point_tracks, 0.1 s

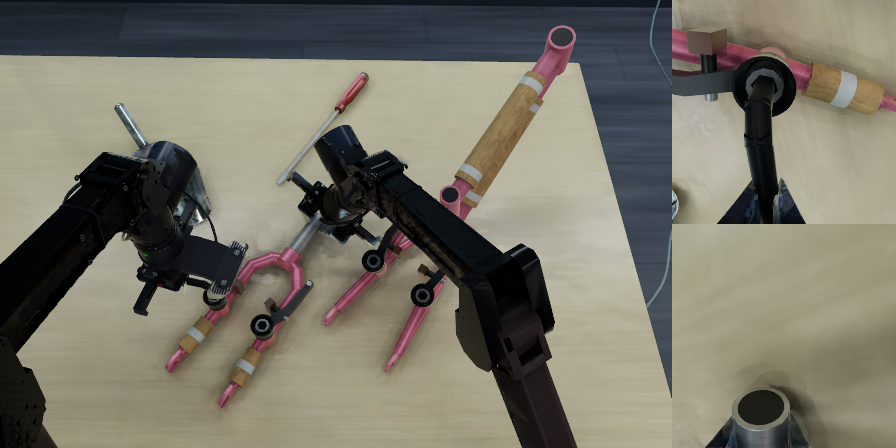R -33 -1 955, -39 27 88, 76 63 15, 25. L -224 78 819, 2 51 86, -29 82 -48, 11. Camera 849, 0 -50 -86
0: (345.3, 201.8, 0.850)
1: (305.8, 215.0, 0.952)
2: (326.3, 231.8, 0.959)
10: (156.9, 237.5, 0.716)
11: (176.3, 287.8, 0.812)
12: (185.3, 269.2, 0.827)

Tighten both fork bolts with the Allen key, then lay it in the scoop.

0: (344.9, 201.3, 0.851)
1: (310.9, 218.8, 0.955)
2: (320.1, 226.1, 0.958)
10: (158.3, 236.1, 0.716)
11: (179.6, 282.6, 0.815)
12: (186.0, 270.6, 0.824)
